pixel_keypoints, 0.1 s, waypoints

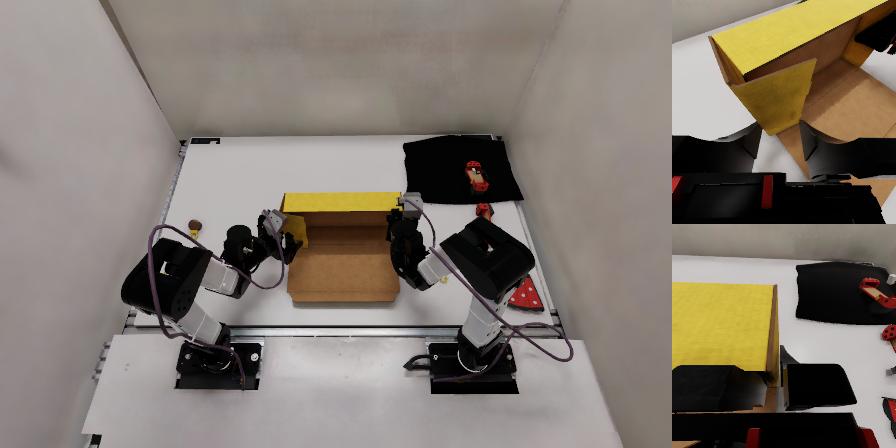R 175 -19 1043, 2 -71 71, 100 0 -3, 8. L -129 29 1025, 59 -51 62, 79 51 -33, 61. Camera 946, -2 -54 -84

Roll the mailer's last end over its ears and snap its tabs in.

R566537500557490500565490500 L437555489467514503444503491
